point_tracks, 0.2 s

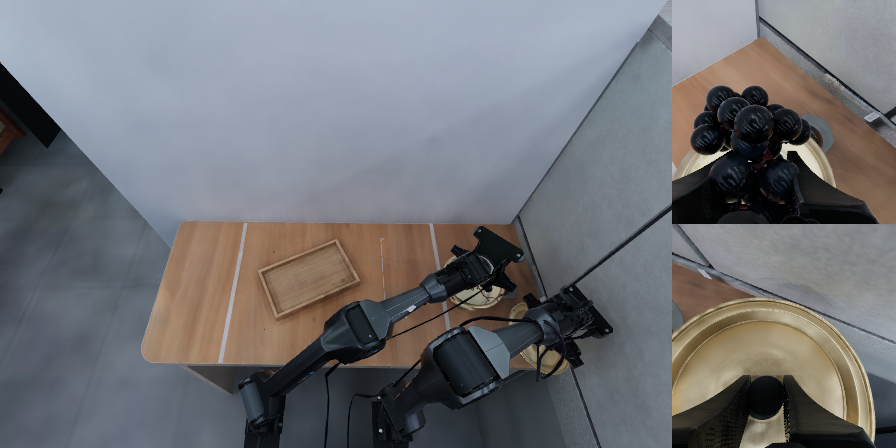R 487 256 815, 33 43 84, 35 77 -54, 23. L 388 109 902, 52 7 85, 70 54 -47, 34. Camera 955, -1 -56 -83
0: (555.9, 324.4, 0.714)
1: (539.9, 325.8, 0.826)
2: (552.5, 343.3, 0.803)
10: (479.5, 267.9, 0.800)
11: (497.0, 272.7, 0.889)
12: (478.1, 260.2, 0.915)

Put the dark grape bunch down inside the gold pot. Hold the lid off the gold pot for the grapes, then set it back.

0: (557.3, 324.4, 0.709)
1: (542.7, 326.5, 0.819)
2: (553.3, 341.2, 0.800)
10: (477.5, 268.0, 0.804)
11: (493.1, 272.9, 0.896)
12: (476.2, 261.6, 0.918)
